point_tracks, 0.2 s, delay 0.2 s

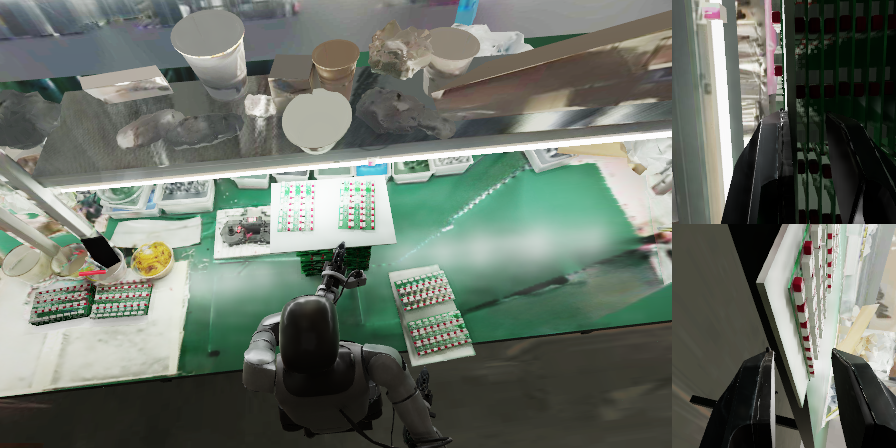R 259 440 1089, 30 -64 71, 8 -72 -69, 26. L 18 66 1052, 28 -82 51, -1 53 85, 18. Camera 1191, -2 -51 -86
0: (417.7, 413.7, 1.004)
1: (421.7, 376.4, 1.105)
2: (425.6, 369.4, 1.073)
10: (330.3, 285.0, 0.991)
11: (342.2, 250.2, 1.068)
12: (342.5, 244.0, 1.036)

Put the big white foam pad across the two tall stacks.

0: (399.7, 406.6, 1.053)
1: (412.4, 370.0, 1.136)
2: (415.7, 365.8, 1.099)
10: (310.1, 287.7, 0.982)
11: (335.7, 257.0, 1.048)
12: (335.6, 251.1, 1.016)
